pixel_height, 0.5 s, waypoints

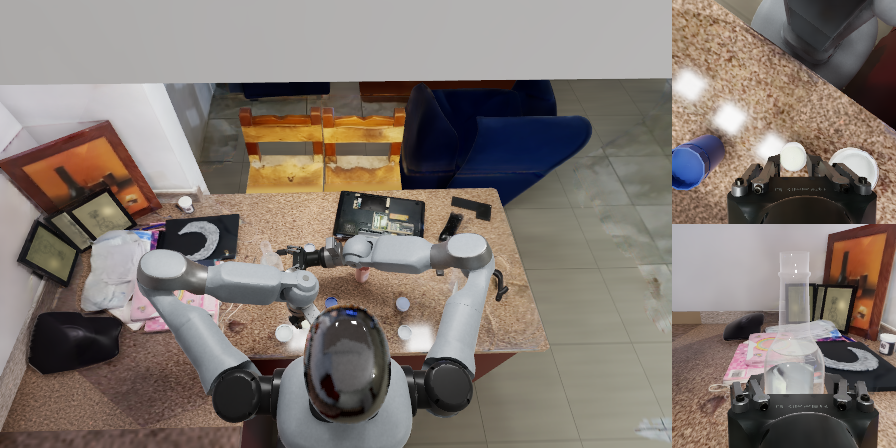R -210 1131 582, -97 23 -2, -2 0 100, 68. L -98 1259 422, 0 100 0, -80 0 -61, 30. Camera 1272, 0 84 55, 100 0 0

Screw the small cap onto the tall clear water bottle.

R271264141500500500460 L303319070495498503470
